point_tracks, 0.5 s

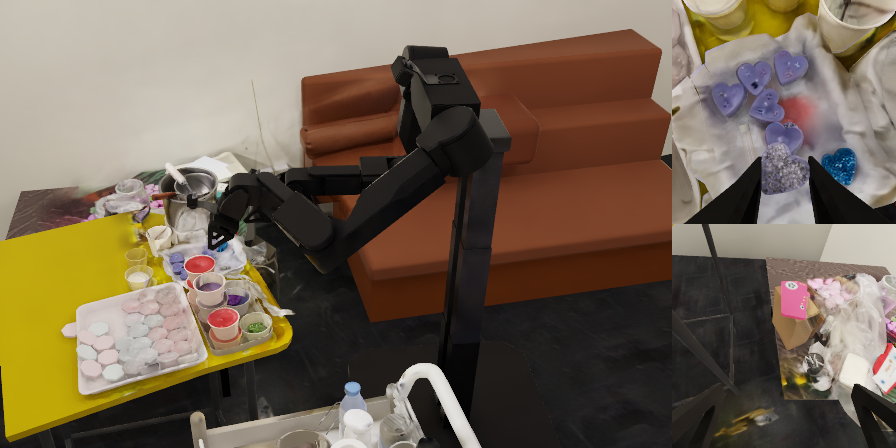R -259 -45 2322, -83 45 33, -7 -66 75, 99. L -307 44 1962, -47 75 46, -5 -55 83, 34. Base. Camera 1216, 0 -83 -56
0: (281.1, 189.7, 2.283)
1: (247.8, 222.0, 2.277)
2: (248.5, 195.7, 2.366)
10: (232.4, 204.9, 1.906)
11: (213.6, 235.5, 1.985)
12: (211.9, 247.9, 1.939)
base: (0.000, 0.000, 0.000)

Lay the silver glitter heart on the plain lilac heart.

0: (281.1, 189.7, 2.283)
1: (247.8, 222.0, 2.278)
2: (248.5, 195.7, 2.366)
10: (230.4, 205.9, 1.905)
11: (211.2, 237.5, 1.979)
12: (209.9, 247.6, 1.943)
